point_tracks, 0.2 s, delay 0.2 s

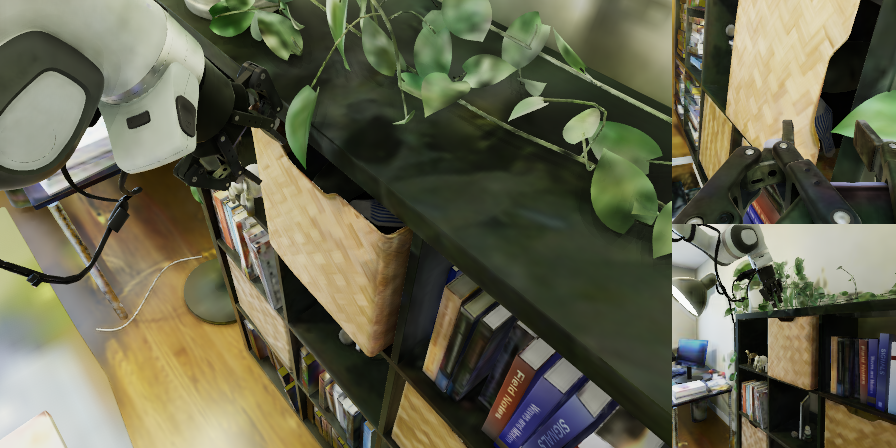R -83 -77 582, 38 28 88, 55 -84 3, 50. Camera 778, 0 -65 -76
0: (199.4, 106.5, 0.476)
1: (247.2, 182.1, 0.581)
2: (280.5, 131.9, 0.583)

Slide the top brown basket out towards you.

0: (175.8, 115.1, 0.482)
1: (237.3, 179.3, 0.589)
2: (271.8, 130.2, 0.578)
